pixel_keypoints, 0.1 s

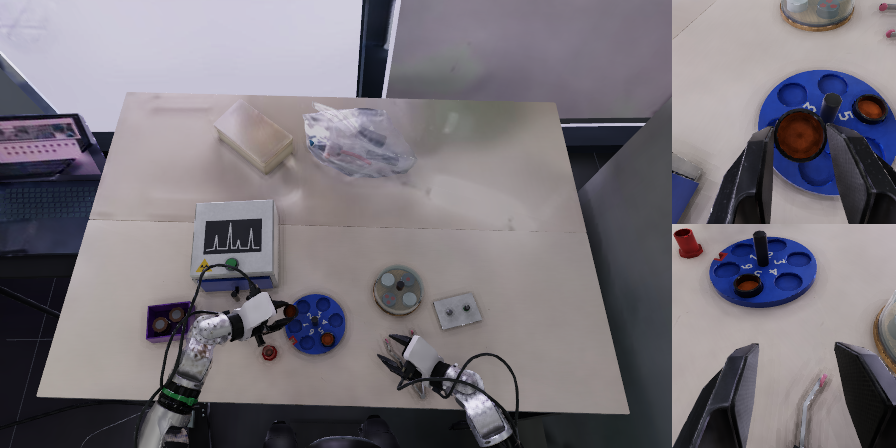R 105 250 905, -76 -27 59, 56 -74 38, 42. L -101 180 915, 78 -12 62, 43 82 -38, 29. Camera 985, 0 -43 -90

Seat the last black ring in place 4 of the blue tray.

R604725500542705499560663501 L419645488473637495470623483
